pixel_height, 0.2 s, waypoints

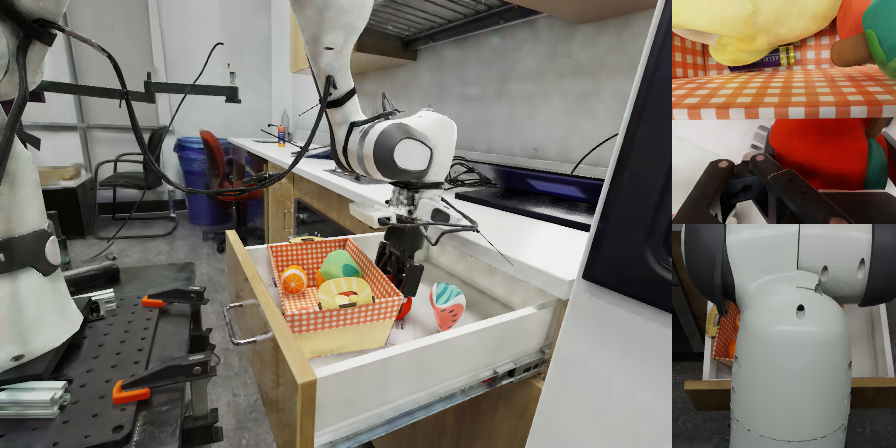R 113 322 560, -18 98 -12, -24 7 97, 74. Camera 387, 1 29 96, 100 -5 0

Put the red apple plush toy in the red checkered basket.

R395287093500500501460
